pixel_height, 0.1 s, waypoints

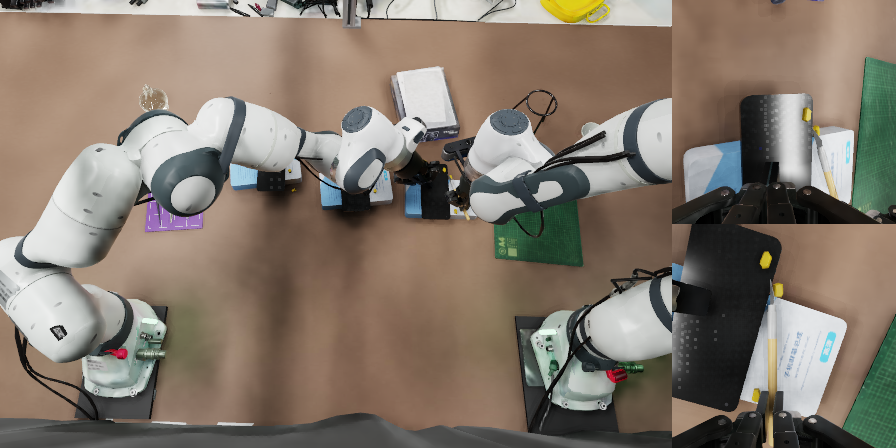R 329 1062 468, 2 100 -5, 97 -1 26, 7. L 245 1073 536, 58 82 -1, 81 -58 -3, 1. Camera 1118, 0 93 36, 100 0 0

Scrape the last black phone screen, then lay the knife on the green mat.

R463206057500519499493 L427183038499499502499
